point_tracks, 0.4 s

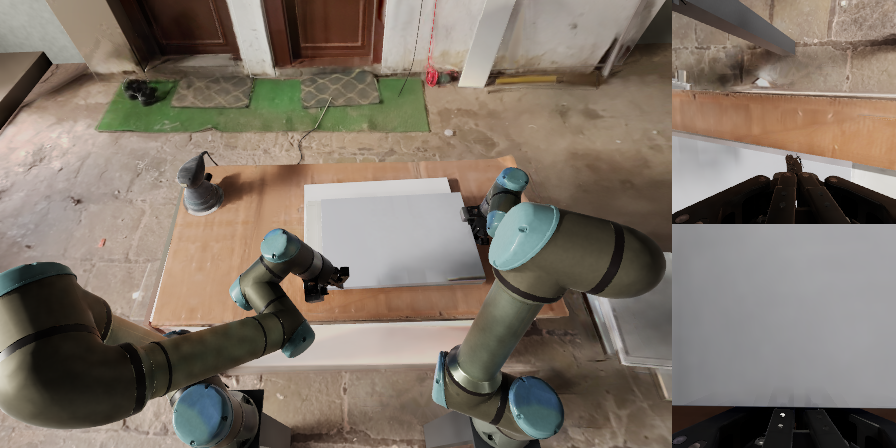R 458 54 1216, -6 56 83, -4 -83 55, 0. L 10 169 1021, 44 40 80, -90 26 36, 0. Camera 1075, -3 -55 -83
0: (485.7, 220.0, 1.116)
1: (472.1, 242.6, 1.210)
2: (470.6, 237.6, 1.221)
10: (319.5, 271.1, 0.924)
11: (336.5, 284.4, 1.024)
12: (342.8, 283.0, 1.017)

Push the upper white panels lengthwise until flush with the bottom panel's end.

0: (481.8, 220.5, 1.116)
1: (468.2, 243.1, 1.210)
2: (466.7, 238.0, 1.221)
10: (319.5, 271.1, 0.924)
11: (336.4, 284.4, 1.024)
12: (342.8, 283.0, 1.017)
